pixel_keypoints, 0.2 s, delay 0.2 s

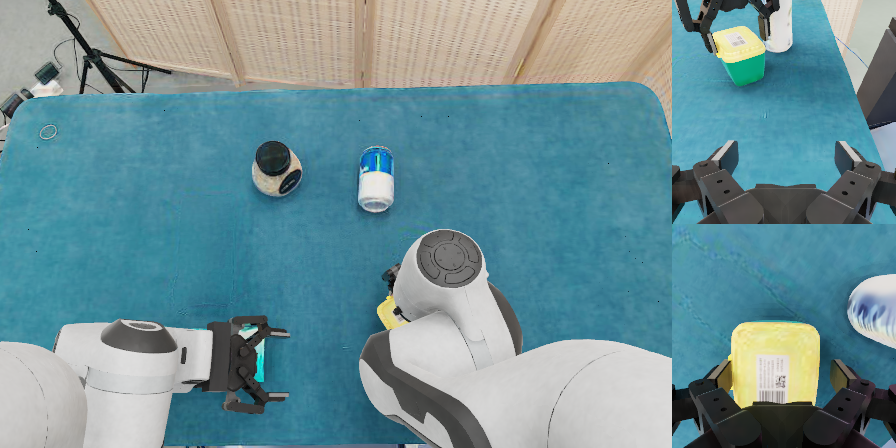R 127 153 818, 2 36 93, 55 77 -31, 85. L -85 229 782, 81 20 55, 2 93 -36, 85. Camera 884, -3 -35 -94

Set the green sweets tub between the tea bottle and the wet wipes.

R581606520555593516589664519 L379699515447757512449653513
